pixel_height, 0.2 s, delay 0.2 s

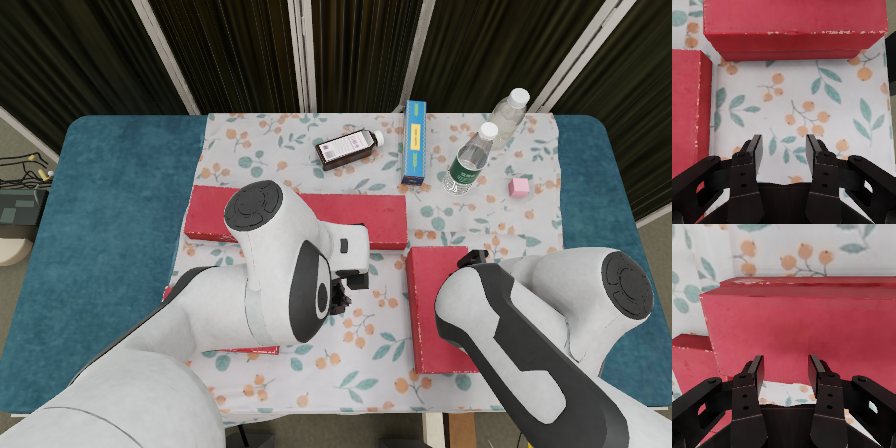R 221 705 158, -23 96 19, 0 19 -98, 40. L 21 701 167, 32 95 -5, -2 -5 -100, 40. Camera 852, 1 93 38, 100 -1 0

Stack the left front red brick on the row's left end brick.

R431290150497503495501 L300286148502500508499
